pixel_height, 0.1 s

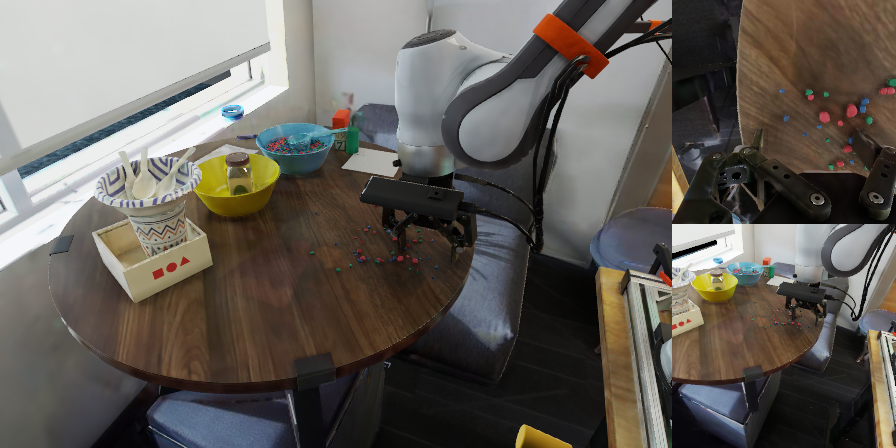R 149 461 568, 10 99 -4, -84 11 52, 88. Camera 465, 0 57 82, 100 1 0

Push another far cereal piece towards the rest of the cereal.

R435247032497499500500
